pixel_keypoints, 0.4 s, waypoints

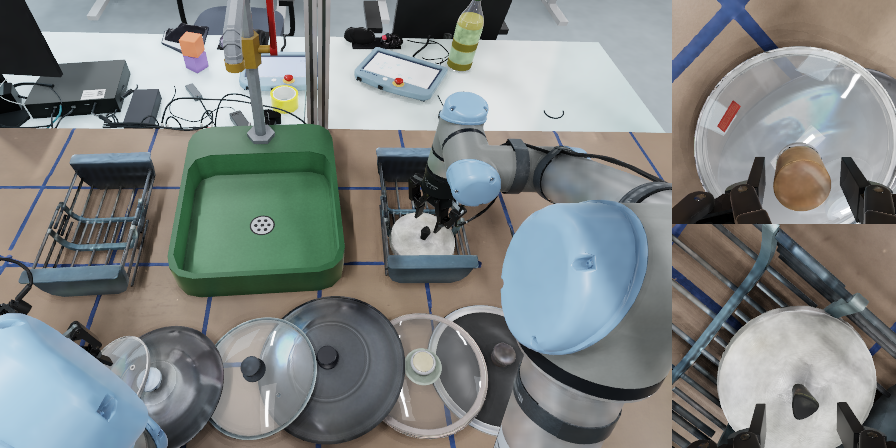R 207 -7 986, -4 61 79, 67 61 -43, 50. L -428 267 781, 45 52 73, 59 -78 19, 52. Camera 869, 3 -62 -79

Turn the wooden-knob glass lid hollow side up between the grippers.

R608424469583466472607495472 L198693501266717494258732507
